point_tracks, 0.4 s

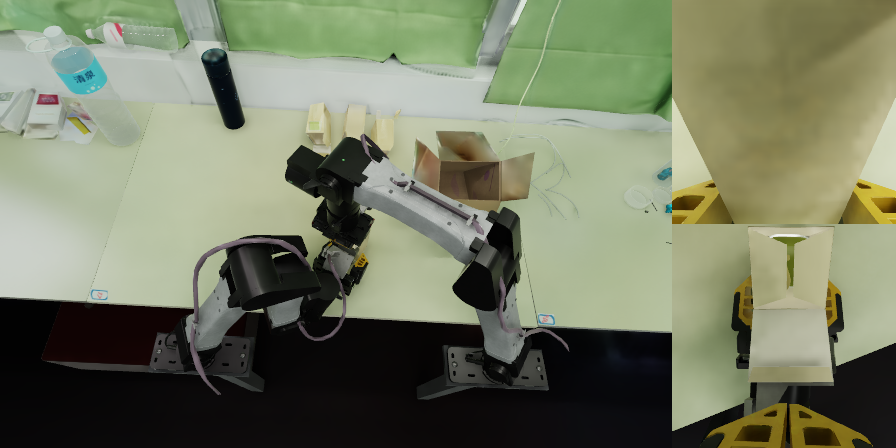R 13 30 781, 1 47 88, 87 44 -24, 0. L 33 66 928, 49 -63 60, 86 47 -21, 51. Camera 880, 1 -46 -89
0: (343.4, 209.0, 0.675)
1: (338.4, 237.0, 0.783)
2: (347.2, 241.5, 0.779)
10: (324.2, 288.9, 0.856)
11: (363.2, 259.2, 0.921)
12: (337.1, 244.6, 0.936)

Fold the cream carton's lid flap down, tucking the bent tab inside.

0: (342.1, 213.9, 0.681)
1: (336.9, 240.8, 0.790)
2: (345.9, 245.5, 0.785)
10: (324.2, 288.9, 0.856)
11: (362.7, 258.9, 0.921)
12: (337.7, 244.9, 0.936)
